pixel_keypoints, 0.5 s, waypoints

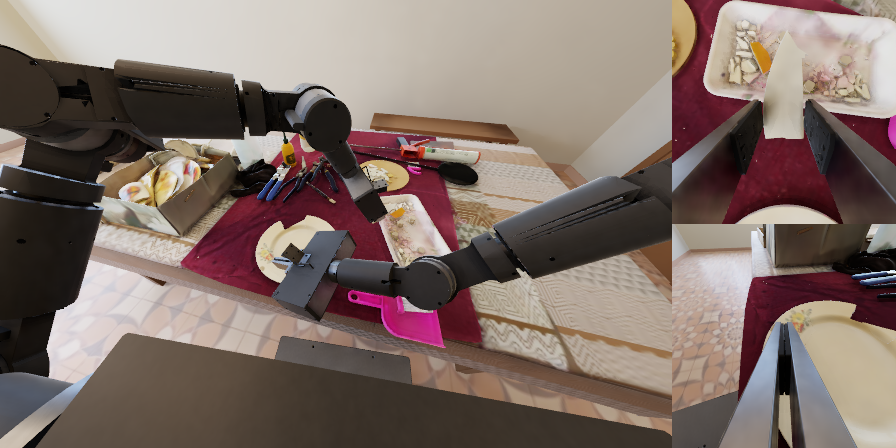R -125 87 418, -78 4 62, 43 -68 59, 0. L 107 -33 499, 49 47 74, 27 72 -64, 34. Base. Head 9 49. Camera 438, 0 -66 -75

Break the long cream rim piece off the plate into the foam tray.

R483567504443564503448553503 L553471548574511532568496513 B500500500 E500500
